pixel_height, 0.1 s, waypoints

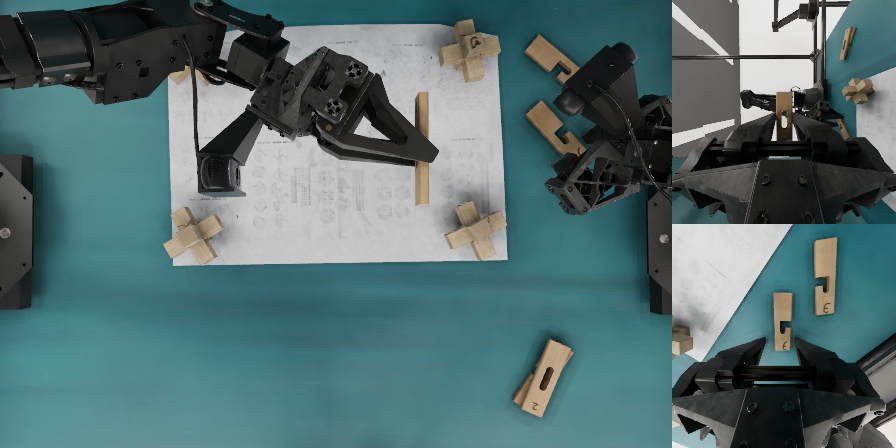R 294 683 104, -17 97 19, 75 0 66, 48. L 66 465 71, 86 0 -50, 0 100 0, 27. Camera 698, 0 100 2, 100 0 0

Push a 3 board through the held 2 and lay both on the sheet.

R578154012499501499501 L414152233499499500473
